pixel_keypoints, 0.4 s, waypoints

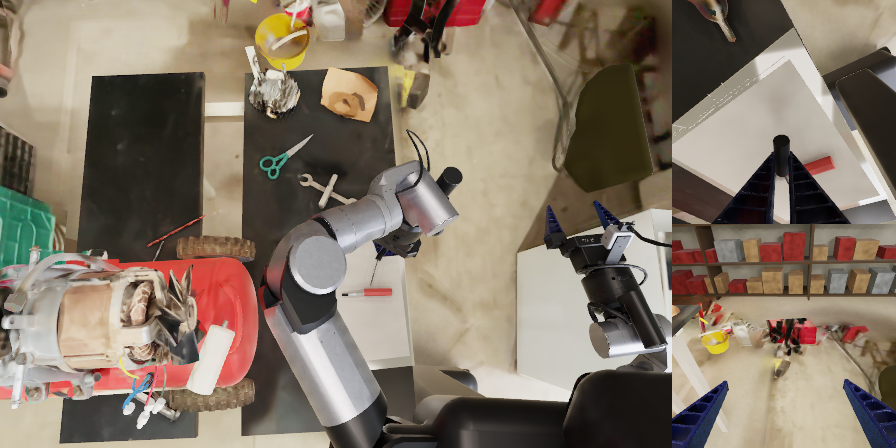R 518 -37 896, -11 -89 44, 99 -10 4, 103. L 108 64 952, -11 36 93, 87 48 -8, 13. Camera 1008, 0 -21 -98

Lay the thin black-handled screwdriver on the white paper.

L567564469553584475548574475
